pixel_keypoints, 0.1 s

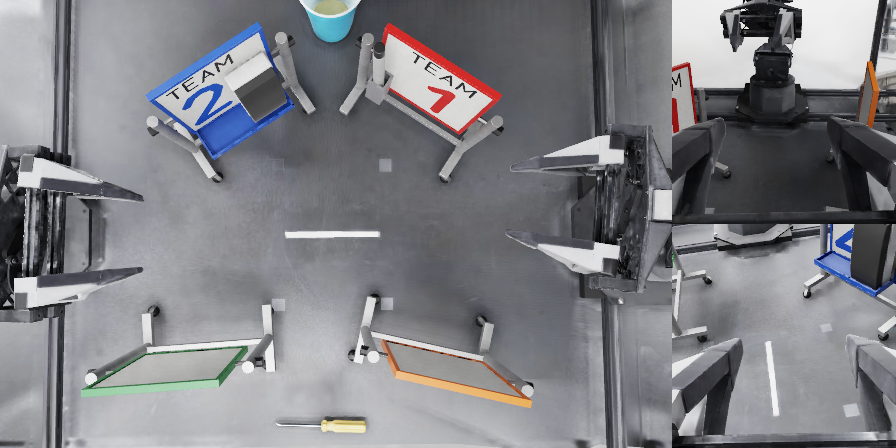R 181 -23 448, -96 -8 26, 11 -99 9, 57. L -183 9 401, 100 0 -5, 0 100 -7, 57. Camera 722, 0 -4 -100

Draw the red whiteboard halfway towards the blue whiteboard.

R834457477683487514697377517 L160515500
